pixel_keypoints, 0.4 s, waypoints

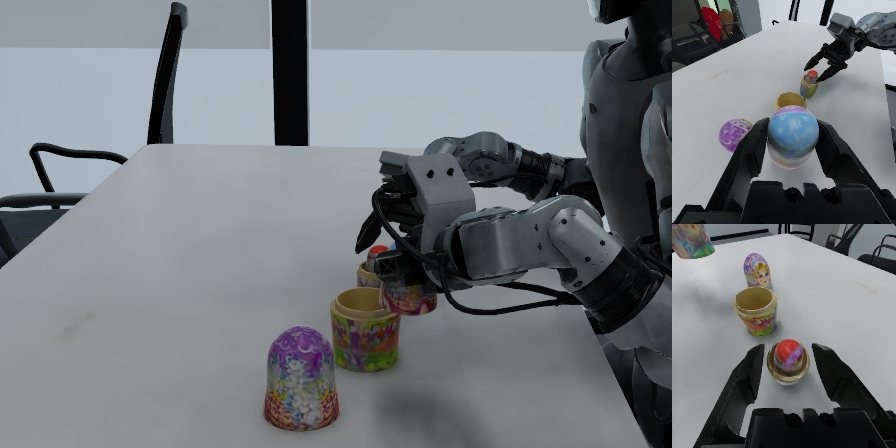R 55 35 1069, -54 67 -51, -79 -18 59, 53. L 67 39 840, -35 12 93, 92 -13 36, 46. Camera 460, 0 -95 -32

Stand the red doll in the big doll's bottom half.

R591447500567550501522533499 L628543500579558491558563509
